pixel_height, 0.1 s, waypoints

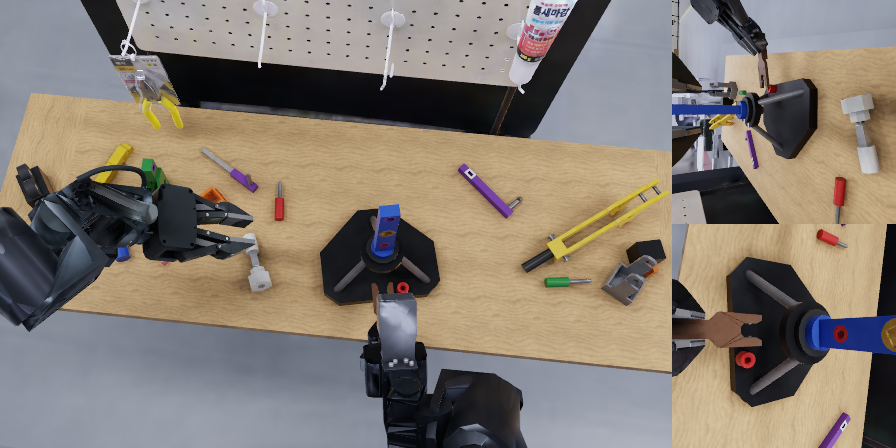R 74 965 205, -3 76 65, 100 -1 6, 16. L -124 826 308, 81 57 9, -11 0 99, 26. Camera 1164, 0 93 36, 100 0 0

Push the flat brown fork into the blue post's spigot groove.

R381331201511511501484 L241233338500500500501
